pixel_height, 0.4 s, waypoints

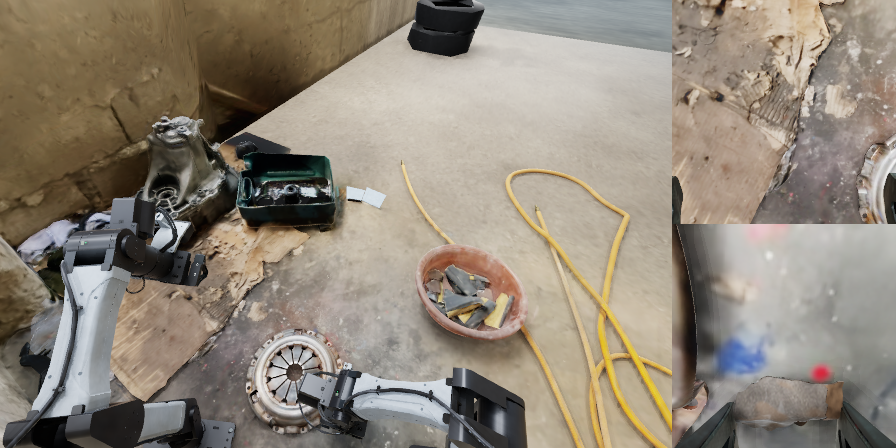R 46 864 143, 1 100 -1, 96 -2 -27, 50. L -335 578 387, 5 89 45, 99 1 -12, 98. Camera 882, 2 73 68, 100 -3 0

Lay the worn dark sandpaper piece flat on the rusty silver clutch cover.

R343422017500500501487
